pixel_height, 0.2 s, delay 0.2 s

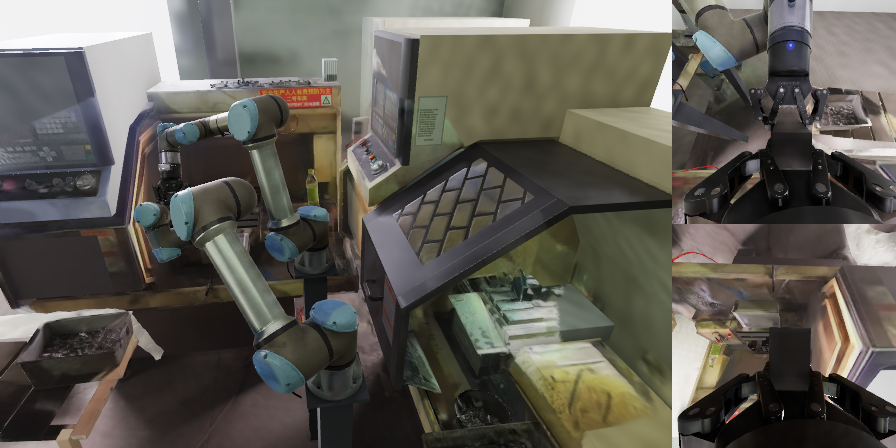R -627 724 1422, -12 48 87, -99 0 -14, 52. L -629 695 1440, 6 88 -46, -99 -1 -13, 52. Camera 1223, 0 47 88, 100 0 0

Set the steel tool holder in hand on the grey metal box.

R176214504516500502460 L175206534516500502460
